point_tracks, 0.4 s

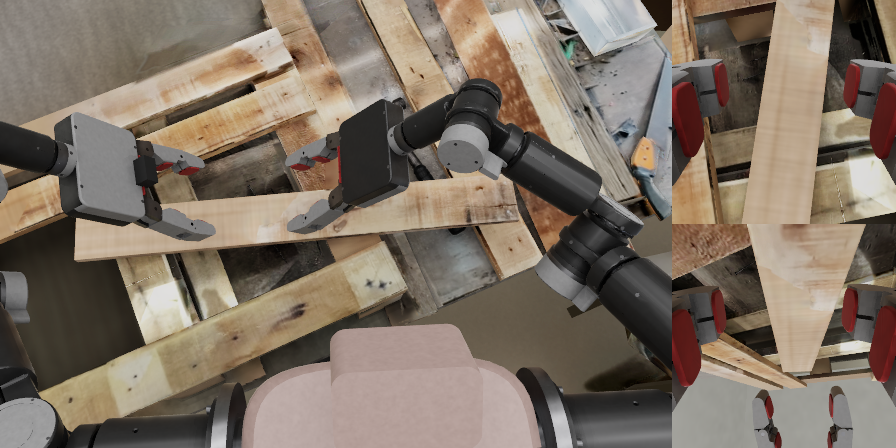R -72 -54 1114, -63 27 73, 2 94 -33, 106. L -236 -43 1053, 50 16 85, 19 94 -28, 106. Camera 1213, -1 -31 -95
0: (338.2, 172.6, 1.027)
1: (296.5, 163.1, 1.135)
2: (296.5, 227.0, 1.093)
10: (146.3, 184.2, 0.951)
11: (204.0, 233.3, 1.035)
12: (194.6, 165.6, 1.071)

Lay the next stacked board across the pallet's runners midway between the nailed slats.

0: (409.3, 100.3, 1.068)
1: (386.1, 83.8, 1.187)
2: (352.7, 133.1, 1.151)
10: (146.2, 184.1, 0.951)
11: (204.0, 233.2, 1.035)
12: (194.5, 165.5, 1.071)
